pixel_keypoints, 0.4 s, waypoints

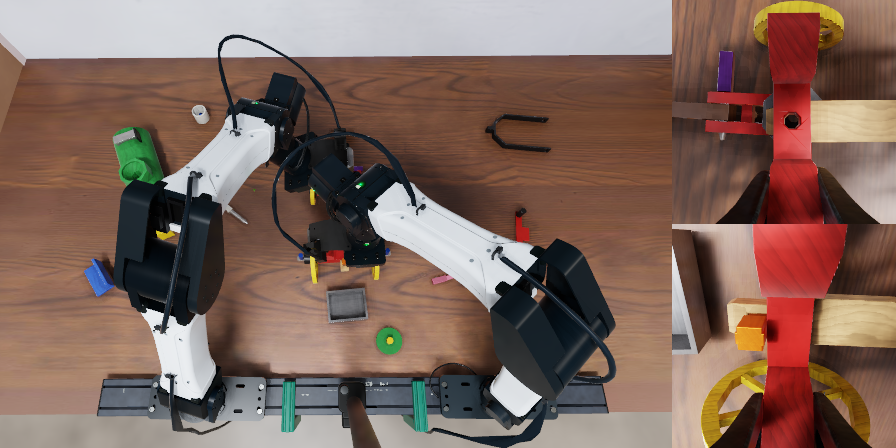R 46 47 729, 0 34 94, -6 -94 34, 20. L -24 -91 777, 47 25 84, 4 95 -31, 20. Camera 794, 0 -34 -94

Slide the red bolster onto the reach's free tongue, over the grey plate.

R529507500525546504525529497 L454394509490440508489424502
